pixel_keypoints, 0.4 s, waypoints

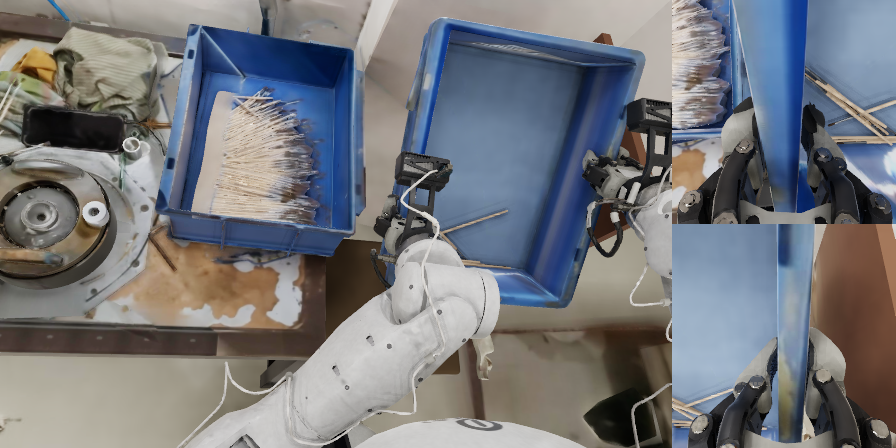R 403 -104 754, -8 -56 83, 98 9 16, 13. L 100 -18 757, -8 -42 90, 98 14 15, 19. Camera 850, 24 -38 -89

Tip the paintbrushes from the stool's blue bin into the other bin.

R819406382767320369780323369 L568489395558413388544410389
